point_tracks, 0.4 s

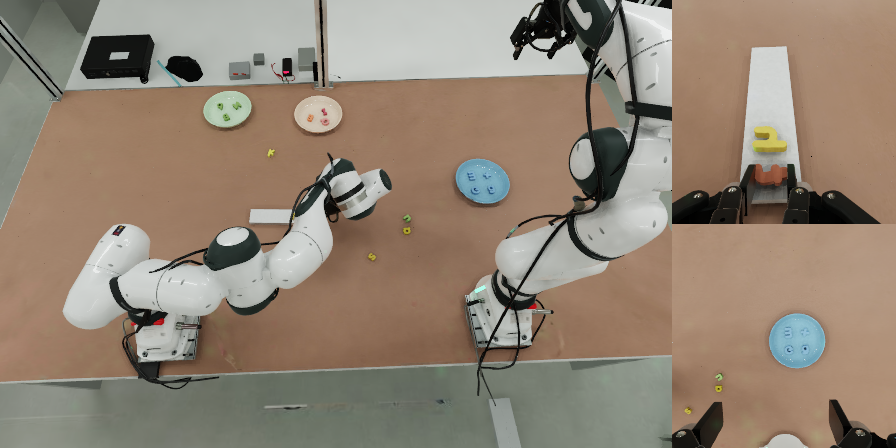R 513 -434 973, -1 49 87, 100 -3 3, 89. L -102 -35 1321, -71 26 65, 8 -89 44, 30. Camera 1197, 0 -45 -89
0: (555.8, 13.4, 0.868)
1: (511.1, 58.8, 0.971)
2: (551.9, 58.1, 0.975)
10: (331.1, 204.0, 1.243)
11: (308.2, 208.0, 1.332)
12: (306.7, 220.2, 1.310)

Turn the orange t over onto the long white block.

10: (330.7, 204.4, 1.242)
11: (307.5, 212.1, 1.325)
12: (306.8, 217.1, 1.316)
